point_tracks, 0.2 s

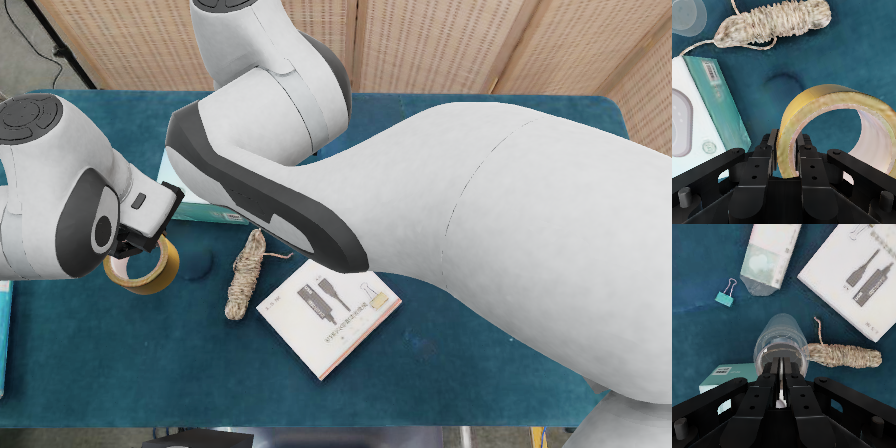R -97 -88 687, -1 36 93, -11 93 -36, 3. L -297 18 713, -2 36 93, -39 86 -34, 14. Camera 835, 2 -36 -93
0: (263.3, 124.0, 0.575)
1: (275.4, 161.5, 0.691)
2: (273.0, 174.3, 0.683)
10: (121.6, 205.5, 0.601)
11: (148.3, 243.8, 0.707)
12: (159.4, 225.9, 0.718)

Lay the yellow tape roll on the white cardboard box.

0: (264.3, 127.0, 0.584)
1: (275.8, 164.4, 0.699)
2: (273.7, 175.5, 0.692)
10: (121.4, 205.5, 0.601)
11: (150.4, 240.1, 0.709)
12: (156.9, 229.5, 0.716)
